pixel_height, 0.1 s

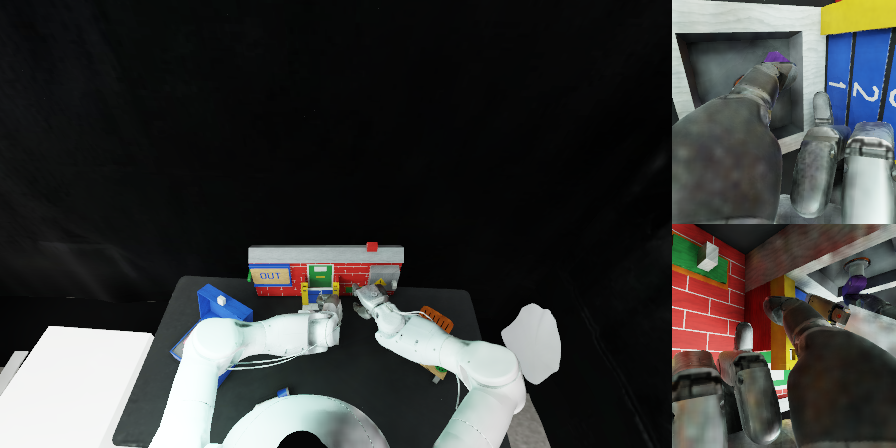R 99 1045 618, -26 87 43, -6 43 -90, 20, tips -50 -77 197, -47 -104 196, -26 -72 102, -8 -80 92, 10 -88 83. L -30 1095 603, -52 67 53, 65 -9 75, 25, tips -44 80 192, -43 113 192, -23 77 100, -6 82 91, 13 89 80. Camera 1183, 2 73 68, 100 -3 0

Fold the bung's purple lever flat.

R356299138500500500502t500499500i500501500 L319310088500500500502t500501500i500499500r500500500
